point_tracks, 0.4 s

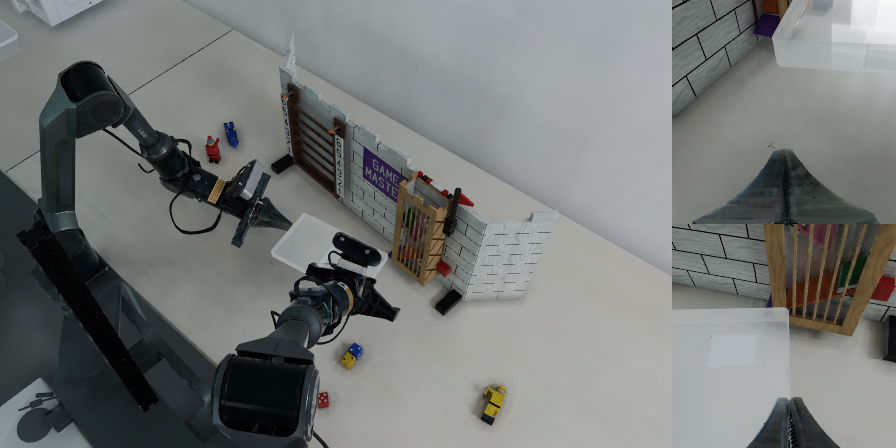R 53 102 1050, 39 -9 92, 85 43 -32, 2. L -101 0 1198, 88 43 22, -26 81 -52, 0. Camera 1010, -1 -61 -79
0: (340.2, 297.3, 0.940)
1: (361.7, 280.4, 1.054)
2: (372.7, 286.3, 1.047)
10: (227.9, 197.2, 1.171)
11: (282.6, 228.1, 1.192)
12: (285.8, 219.8, 1.203)

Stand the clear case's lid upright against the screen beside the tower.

0: (335.8, 294.6, 0.941)
1: (360.8, 277.7, 1.052)
2: (370.7, 283.2, 1.046)
10: (227.7, 208.0, 1.168)
11: (280.3, 243.2, 1.177)
12: (284.5, 235.3, 1.188)
